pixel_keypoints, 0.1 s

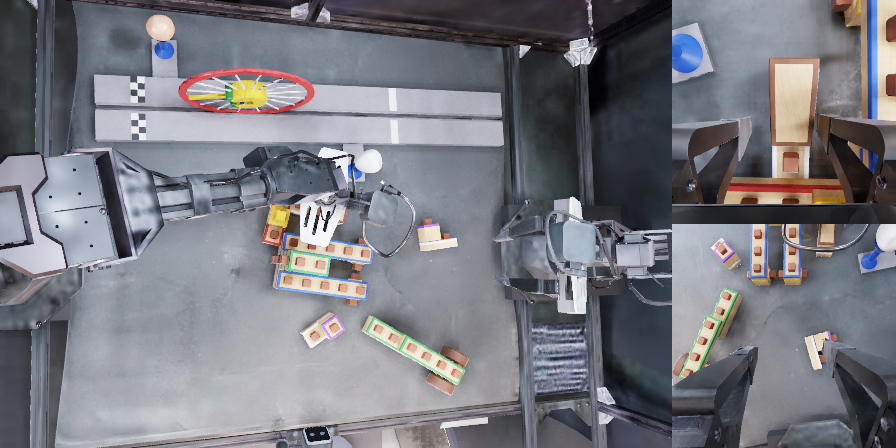R 242 51 720, -77 7 63, 7 -98 19, 50. L -27 -32 862, 0 12 99, -22 97 -12, 49. Camera 870, 27 -7 -96

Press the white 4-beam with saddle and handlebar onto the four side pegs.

R755549500665588500665517500 L480458510480488511484465506
